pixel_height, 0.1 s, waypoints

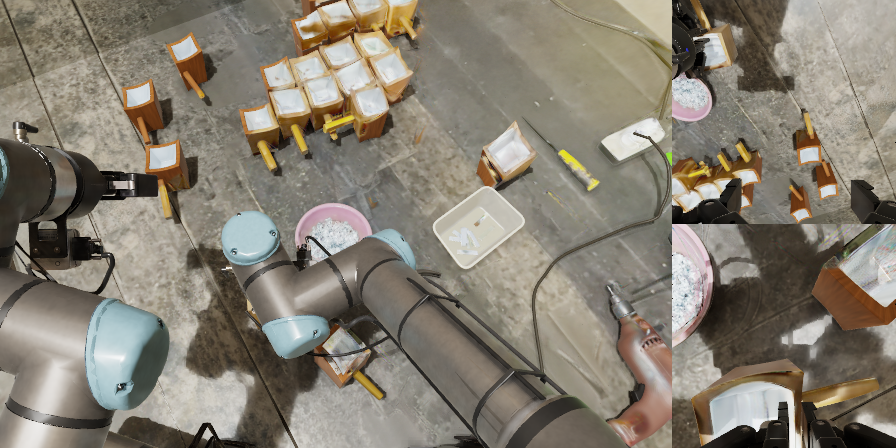R -99 902 280, 0 100 0, 8 0 -100, 14. L -286 581 345, -1 87 50, -100 0 -2, 88. Camera 1024, 2 89 45, 100 -2 0

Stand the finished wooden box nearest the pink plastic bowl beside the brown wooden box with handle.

R273309110500500500486
